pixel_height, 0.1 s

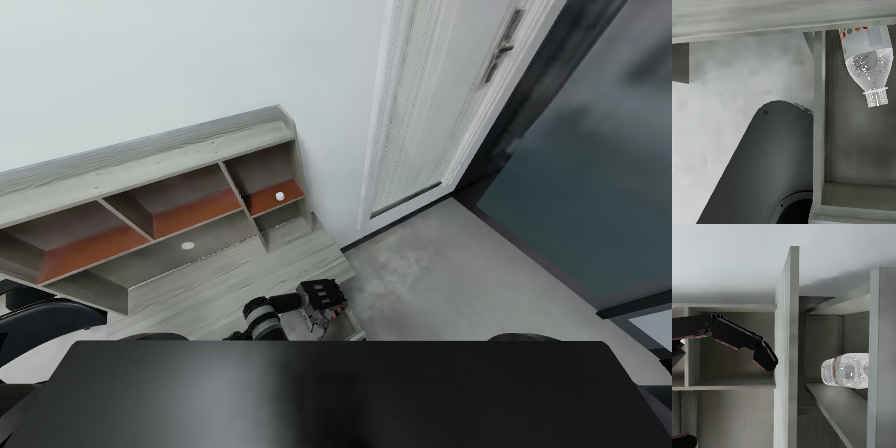R 142 935 128, 39 35 85, -85 49 18, 105, tips -33 87 166, 37 199 218, 34 226 194, 34 246 163. L -64 835 187, 51 60 -62, 1 -72 -70, 94, tips -29 -95 161, 10 -194 196, 5 -219 172, 3 -235 141. Base. Camera 1264, 0 79 61, 100 1 0

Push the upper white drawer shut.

R372342329500500500499t500500500i500500500 L319323431500500500501t501500500i501500500m500500500r500500500 B500500500
